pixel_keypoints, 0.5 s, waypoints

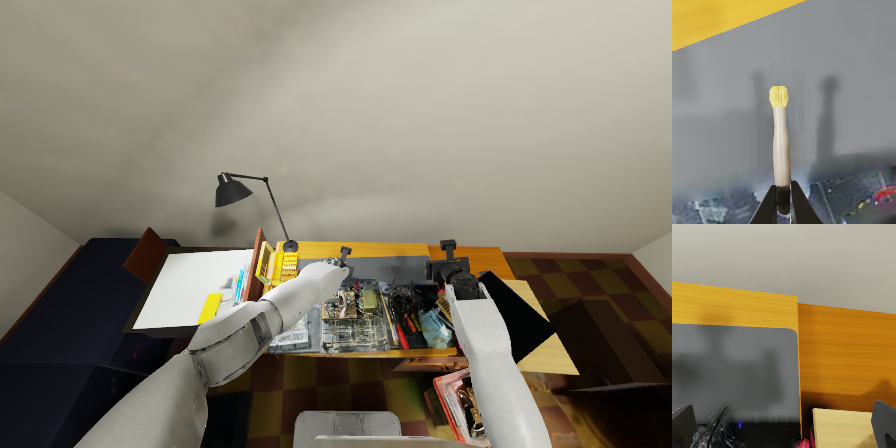R 375 136 843, 13 -19 97, 98 -11 -15, 89. L 26 213 1027, 13 27 95, 95 25 -20, 7. Base. Camera 966, 0 -63 -77

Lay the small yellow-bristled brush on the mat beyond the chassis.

R616577500 L503572514507576514504575511 B500500500
